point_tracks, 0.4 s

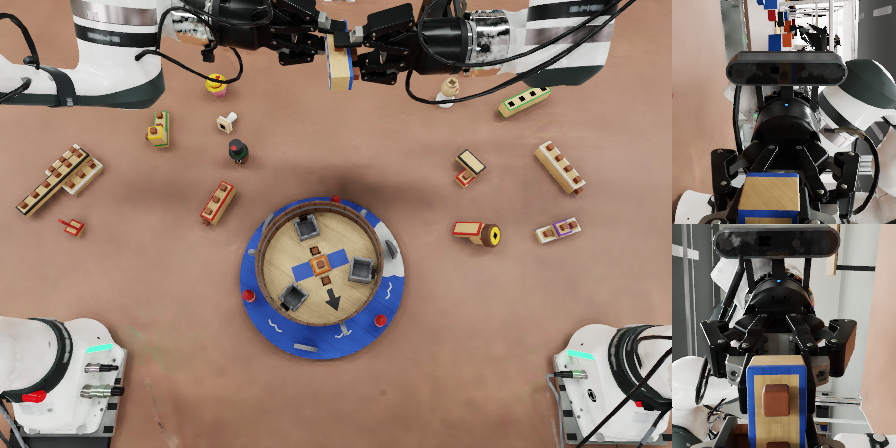R 7 -245 556, -99 8 -7, -4 27 96, 43. L 1 -271 569, 98 17 0, 5 -27 -96, 32. Camera 849, 0 -32 -95
0: (423.5, 47.7, 0.564)
1: (342.0, 35.5, 0.525)
2: (339.5, 66.4, 0.586)
10: (255.1, 23.2, 0.569)
11: (337.3, 23.8, 0.544)
12: (335.6, 50.0, 0.594)

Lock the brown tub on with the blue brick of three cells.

0: (424.4, 48.6, 0.564)
1: (342.0, 46.9, 0.544)
2: (341.1, 58.3, 0.567)
10: (254.5, 22.8, 0.568)
11: (337.3, 16.7, 0.532)
12: (334.9, 54.8, 0.604)
